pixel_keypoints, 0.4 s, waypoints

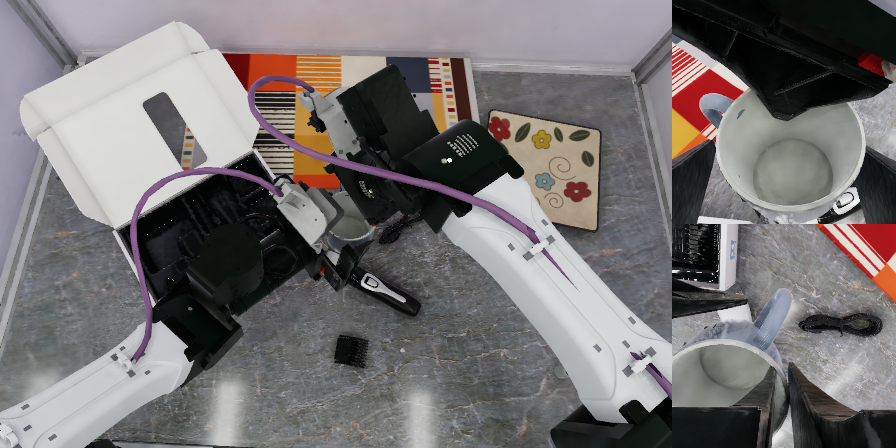R 38 -30 620, -32 -5 95, 77 -59 23, 7. L 14 -6 619, 76 -54 37, 64 72 -26, 86. Camera 757, 0 -35 -94

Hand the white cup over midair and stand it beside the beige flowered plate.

R566464499521468501532455498 L421591487520559493468471496
